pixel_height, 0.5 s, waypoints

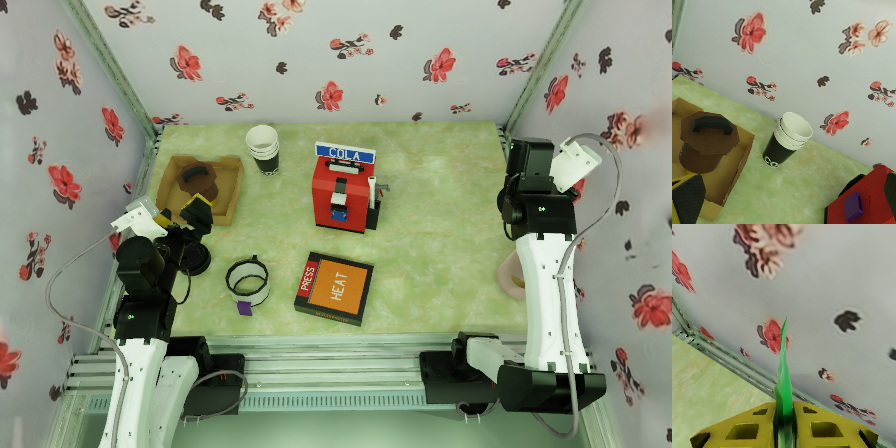R 422 621 433, 75 45 49, 56 -1 -83, 6. L -317 680 426, 3 12 99, 85 -52 4, 93. Camera 985, -1 87 49, 100 1 0

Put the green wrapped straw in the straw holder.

R589209340499533496499 L182206306
